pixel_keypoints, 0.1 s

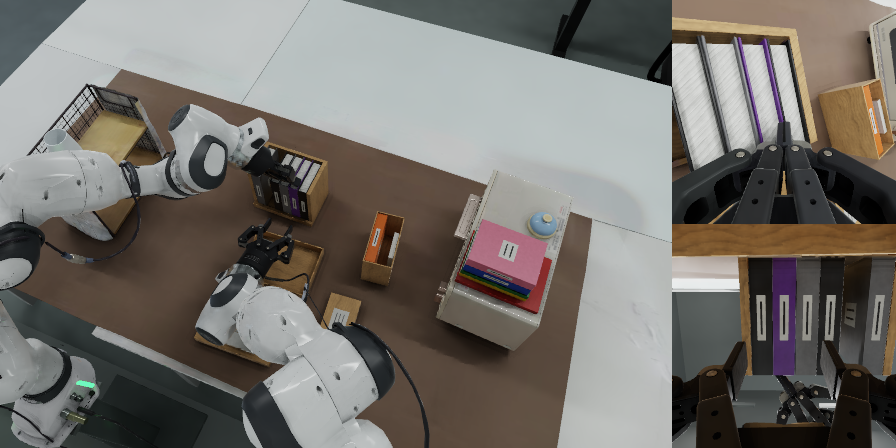R -145 5 1255, 38 -68 63, -92 -33 19, 57. L -103 -108 1248, 65 33 68, 67 16 -72, 1. Camera 1189, 0 -50 -87

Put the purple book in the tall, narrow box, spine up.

R422553500459511500430495501 L418425489457455488450453493
